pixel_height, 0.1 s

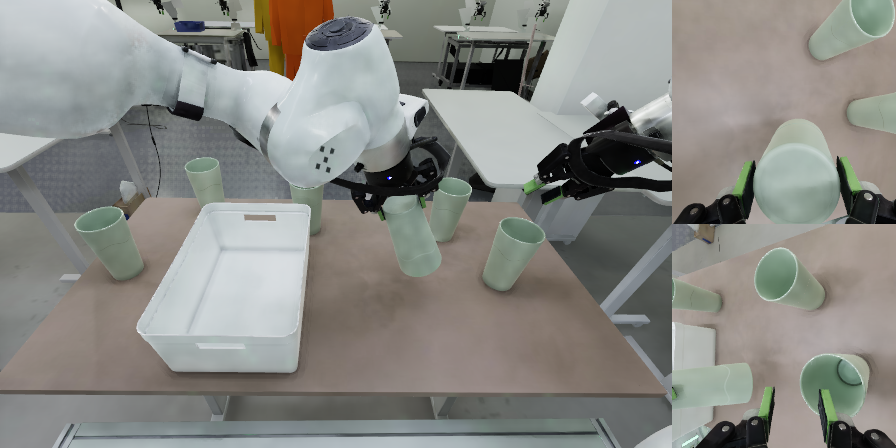R 397 325 511, -45 82 34, 88 48 0, 40. L 130 345 479, 37 87 33, 92 -39 0, 69. Camera 576, 1 63 78, 100 -2 0

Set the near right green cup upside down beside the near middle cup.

R546201231499501482501 L402217211501499517460
